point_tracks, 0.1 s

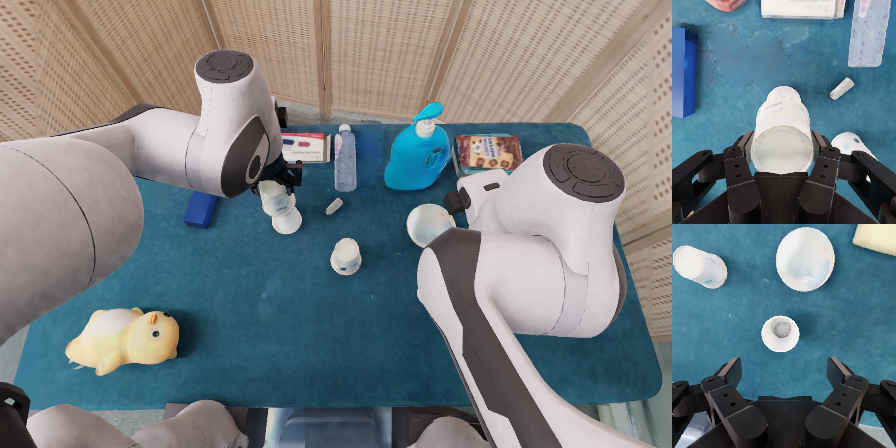R 221 71 625, 0 36 93, 96 -26 10, 85. L -128 -72 740, 2 37 93, 100 -2 -1, 56. Camera 849, 0 -37 -93
0: (490.9, 243.3, 0.513)
1: (435.1, 273.1, 0.620)
2: (491.4, 256.9, 0.630)
10: (261.2, 157.3, 0.629)
11: (291.9, 188.5, 0.740)
12: (255.2, 189.2, 0.741)

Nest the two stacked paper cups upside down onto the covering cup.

0: (491.0, 243.4, 0.513)
1: (435.2, 273.2, 0.620)
2: (491.5, 257.0, 0.630)
10: (262.5, 155.3, 0.631)
11: (292.3, 186.9, 0.743)
12: (255.6, 187.5, 0.743)
